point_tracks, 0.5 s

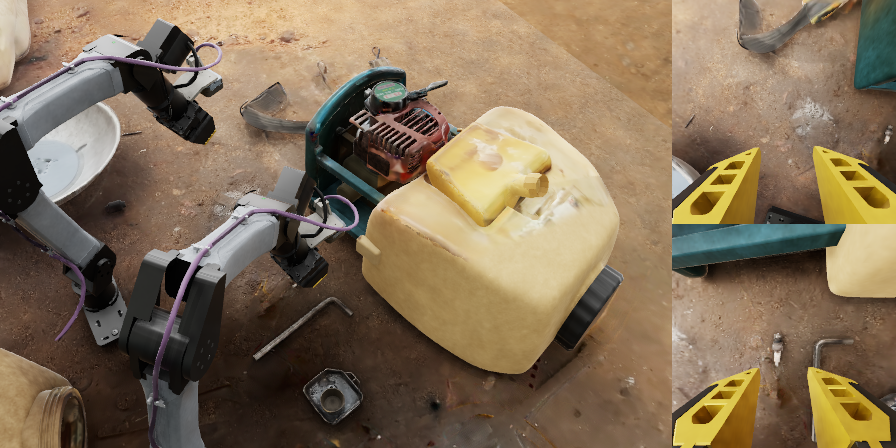R -56 75 1072, 22 36 91, 66 63 -41, 43. L -267 -182 1117, 25 29 92, 78 51 -37, 47. Camera 986, 0 -60 -80
0: (286.0, 243.1, 0.963)
1: (294.5, 253.7, 1.085)
2: (316.8, 276.3, 1.059)
10: (162.5, 97.9, 1.006)
11: (208.1, 136.3, 1.105)
12: (183.7, 120.6, 1.130)

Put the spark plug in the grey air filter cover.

0: (281.6, 232.8, 0.976)
1: (294.4, 247.3, 1.096)
2: (314.2, 269.7, 1.066)
10: (162.5, 97.8, 1.006)
11: (208.1, 136.3, 1.105)
12: (183.8, 120.6, 1.130)
